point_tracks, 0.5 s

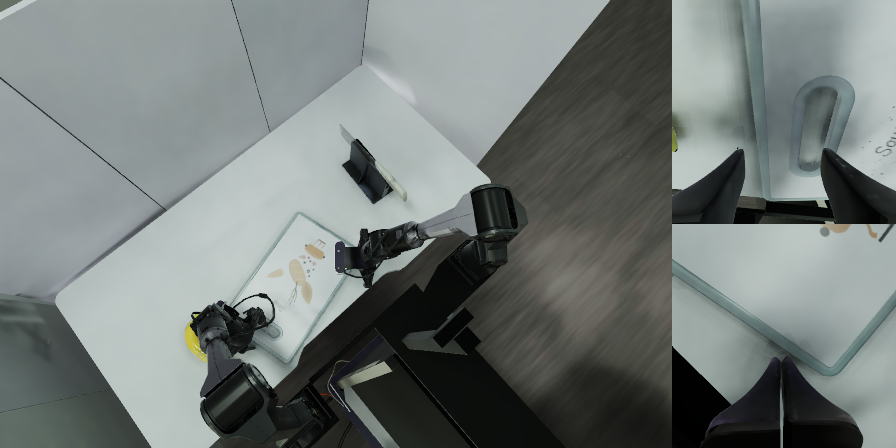R 64 111 1075, -18 30 94, -5 -96 29, 0. L -208 294 1018, 27 45 85, 54 -80 25, 56. Camera 1095, 0 -29 -96
0: (370.7, 254.5, 0.963)
1: (359.3, 267.7, 1.072)
2: (358.8, 260.6, 1.078)
10: (234.1, 325.6, 0.915)
11: (265.3, 323.5, 1.027)
12: (248.1, 348.7, 1.008)

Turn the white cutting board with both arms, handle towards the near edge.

0: (371.1, 256.5, 0.983)
1: (360.3, 269.0, 1.093)
2: (359.8, 262.0, 1.099)
10: (235.2, 326.7, 0.934)
11: (265.2, 324.1, 1.047)
12: (248.1, 348.9, 1.028)
